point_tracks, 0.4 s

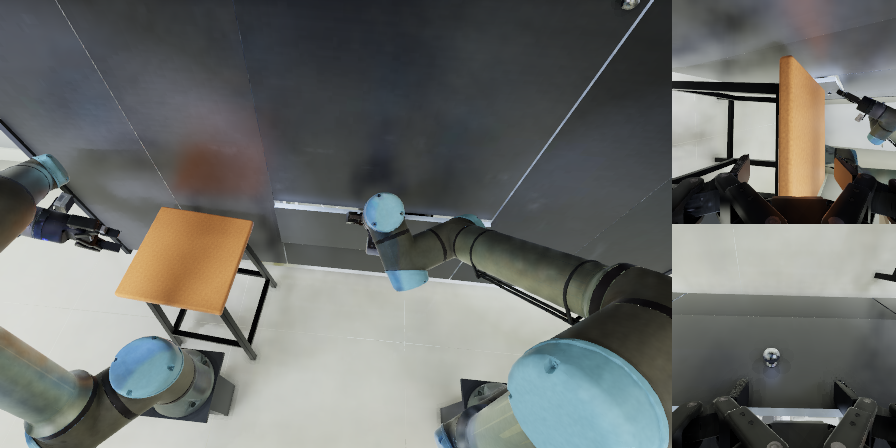R 103 -7 967, 3 5 100, -100 -9 3, 88. L -560 47 904, 89 28 35, 44 -43 -79, 88. Camera 1160, 3 -54 -84
0: (377.2, 218.6, 0.847)
1: (392.8, 223.1, 0.965)
2: (354.0, 219.8, 0.969)
10: (65.8, 229.3, 0.862)
11: (118.8, 233.6, 0.862)
12: (120.7, 249.7, 0.946)

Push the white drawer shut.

0: (377.0, 213.9, 0.855)
1: (392.5, 218.9, 0.973)
2: (354.0, 215.7, 0.977)
10: (65.8, 229.4, 0.862)
11: (118.8, 233.6, 0.862)
12: (120.7, 249.7, 0.946)
